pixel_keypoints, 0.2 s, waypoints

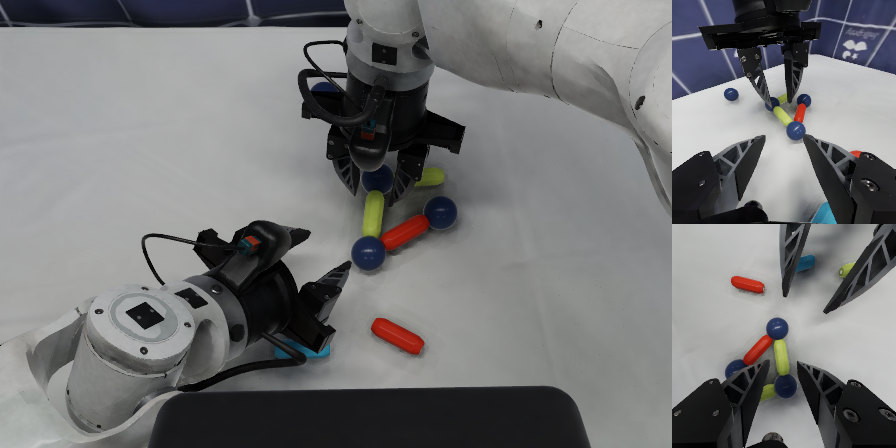R 39 -39 916, -5 66 75, -96 -23 14, 33. L -16 31 878, 56 -29 78, 75 59 -32, 47. Camera 854, -2 -46 -89

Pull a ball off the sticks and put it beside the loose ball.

R550306501563454501515439500 L416622501521583502463520503
